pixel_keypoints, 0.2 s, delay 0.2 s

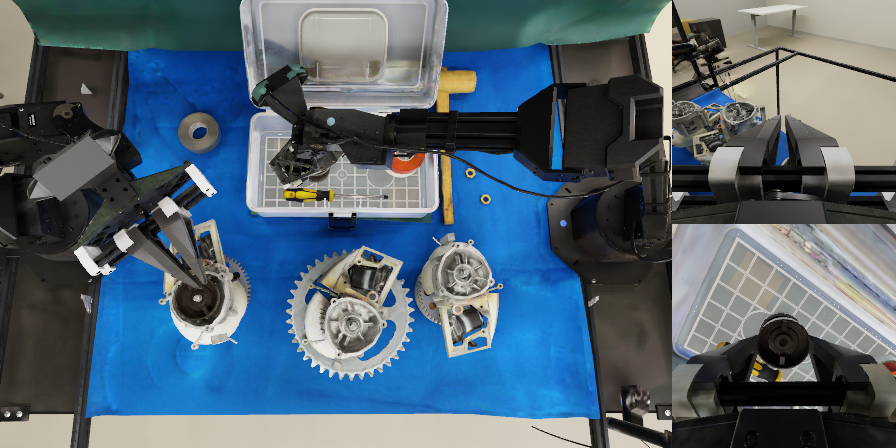R -36 -112 774, -6 3 100, 83 -55 7, 50. L -156 55 484, 63 78 0, -77 62 -13, 0. Camera 784, 0 -21 -98

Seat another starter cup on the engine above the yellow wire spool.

R481371371468404393484388391 L288451494347589490363572490
